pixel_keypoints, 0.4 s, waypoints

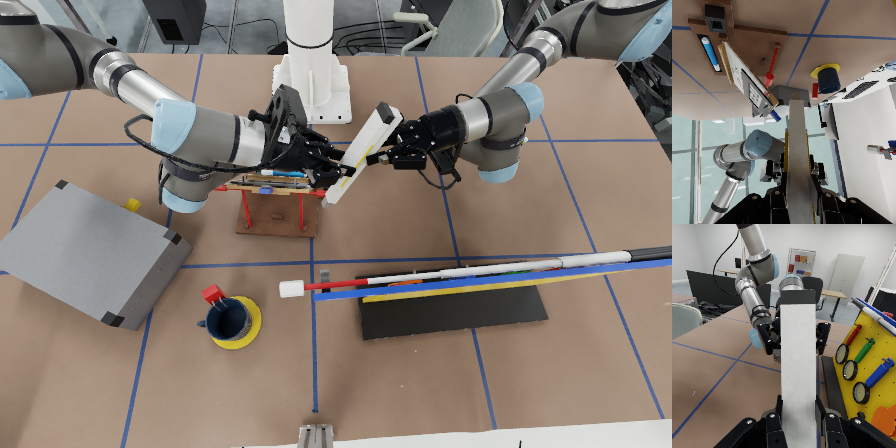R 20 -117 606, 84 7 54, 26 81 -52, 39. L 65 -136 600, -95 31 1, 26 82 -51, 32. Camera 804, 5 -41 -91

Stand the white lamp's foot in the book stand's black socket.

R449381471503401471505412504 L593365501535400514532389487
